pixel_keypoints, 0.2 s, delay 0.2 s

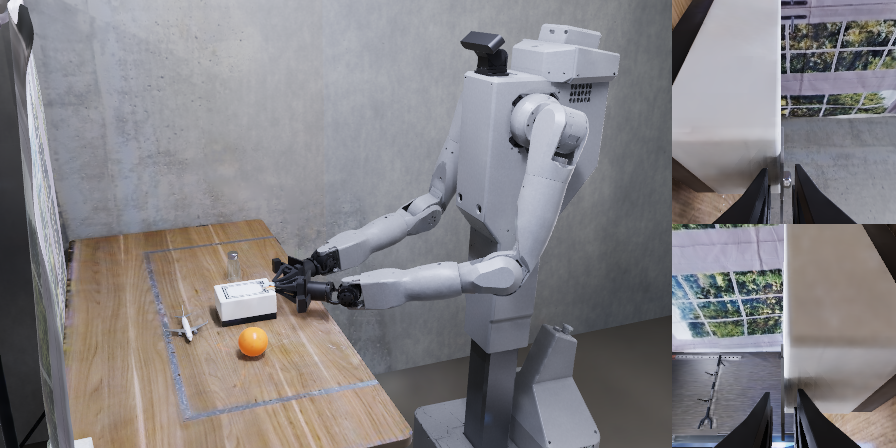R -179 177 1940, -66 26 -70, 0 94 35, 17. L -168 189 1906, -99 -6 15, 0 -94 -35, 17. Base. Camera 914, 0 -94 -34

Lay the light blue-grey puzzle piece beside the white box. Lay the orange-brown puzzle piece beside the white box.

R468569499440583501441592498 L483600500443591502443600498 B500500500
